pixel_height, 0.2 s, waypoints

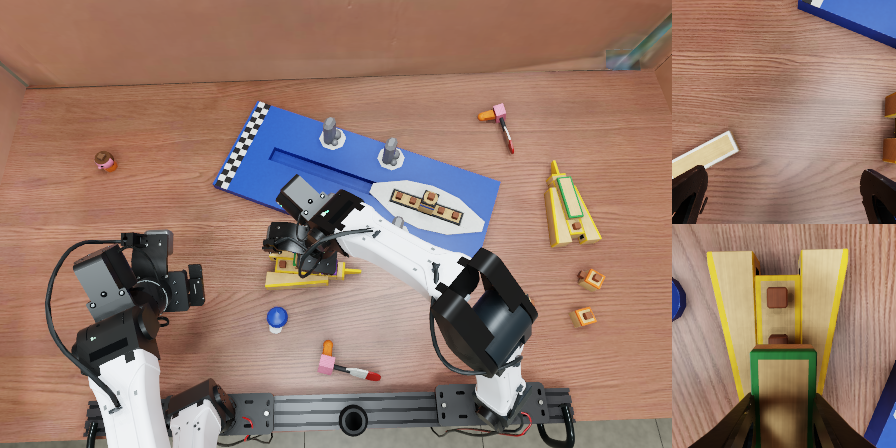R -52 828 243, -25 97 1, 8 1 100, 31. L -285 742 190, -3 82 57, 100 1 5, 89. Camera 909, 0 93 36, 100 0 0

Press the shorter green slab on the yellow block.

R309259079500499499487 L173274167500500500501
